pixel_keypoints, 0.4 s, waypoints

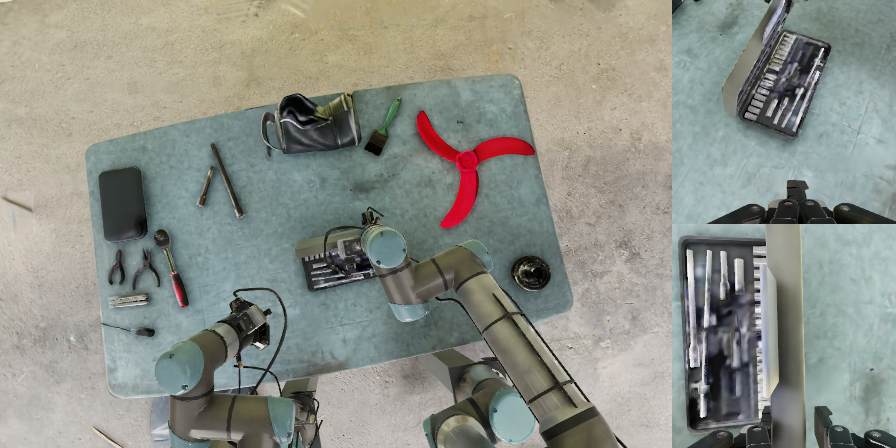R 86 33 1085, -3 -4 100, -19 -98 -5, 34. L -168 213 963, 31 -9 95, 57 81 -11, 0. Camera 1233, 0 -13 -99

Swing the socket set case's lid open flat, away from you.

R534492509532516502528492511 L403659500
